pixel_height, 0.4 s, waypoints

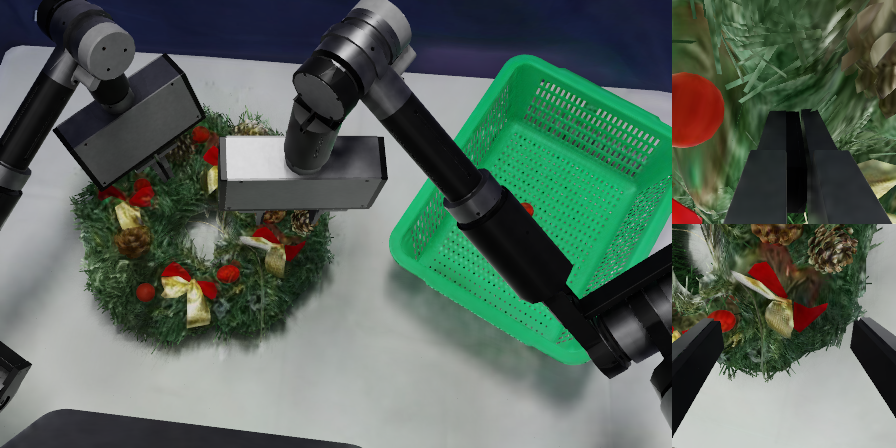R -54 803 340, -16 99 6, 98 15 8, 52. L -215 916 439, 16 98 -12, 77 -5 63, 0. Camera 974, 0 92 38, 100 0 0

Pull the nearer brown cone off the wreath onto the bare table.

R309204121503446495501 L168181057499500500500
